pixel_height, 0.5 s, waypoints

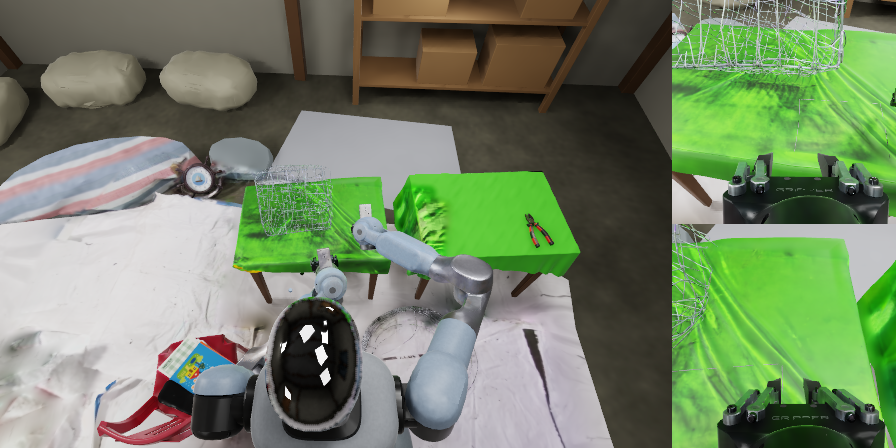R 72 1211 786, -2 83 56, 100 0 4, 24. L -79 1167 634, -13 71 69, 98 0 19, 50. Camera 1261, -2 83 56, 100 3 0

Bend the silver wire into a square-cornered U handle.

R360229087500498501501 L323257095500500500501
